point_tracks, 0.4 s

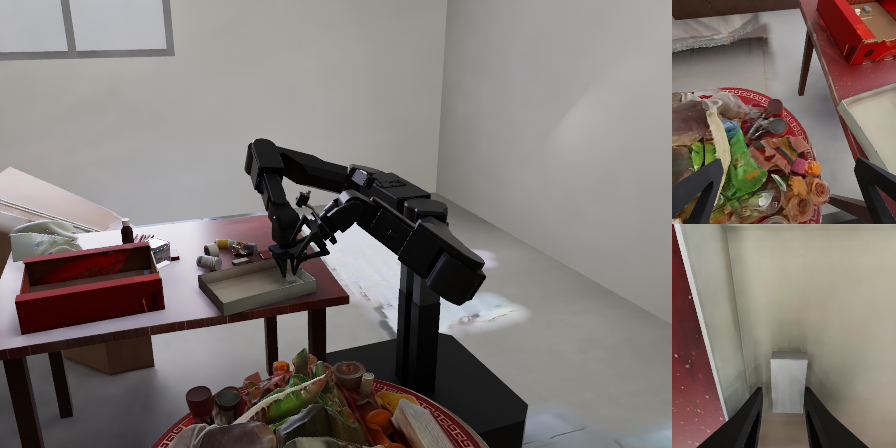R -145 150 1815, 2 94 35, -85 20 -49, 31. L -94 60 1429, -78 63 7, -19 -33 92, 99. Base. Camera 803, 0 -94 -34
0: (287.1, 236.7, 1.773)
1: (296.2, 271.0, 1.828)
2: (281.3, 274.9, 1.803)
10: (335.8, 217.6, 1.421)
11: (294.1, 239.9, 1.484)
12: (300.7, 258.4, 1.374)
base: (0.000, 0.000, 0.000)

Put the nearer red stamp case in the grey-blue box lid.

0: (281.1, 220.8, 1.784)
1: (290.3, 255.6, 1.838)
2: (274.6, 259.1, 1.812)
10: (335.8, 217.6, 1.421)
11: (294.2, 240.0, 1.484)
12: (300.7, 258.4, 1.374)
base: (0.000, 0.000, 0.001)
